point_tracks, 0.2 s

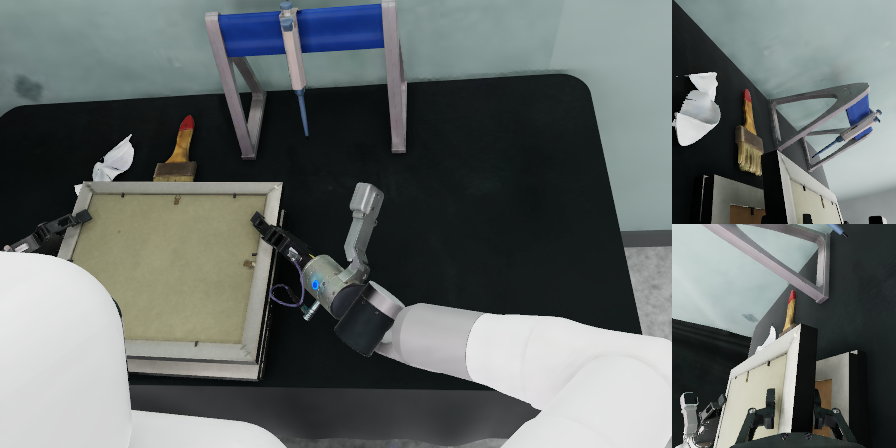R -107 2 938, -59 -48 65, 55 35 76, 33. L -419 -2 984, 76 -49 43, 28 -35 -89, 32. Camera 875, -14 -51 -85
0: (311.1, 265.8, 0.860)
1: (257.1, 219.3, 0.918)
2: (278.6, 231.0, 0.958)
10: (9.3, 259.9, 0.933)
11: (80.1, 216.9, 0.961)
12: (83.4, 228.0, 1.007)

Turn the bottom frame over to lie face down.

0: (299.6, 265.3, 0.871)
1: (255.9, 223.8, 0.944)
2: (264.3, 228.4, 0.959)
10: (12.6, 261.4, 0.947)
11: (83.9, 223.4, 0.993)
12: (84.7, 227.8, 1.011)
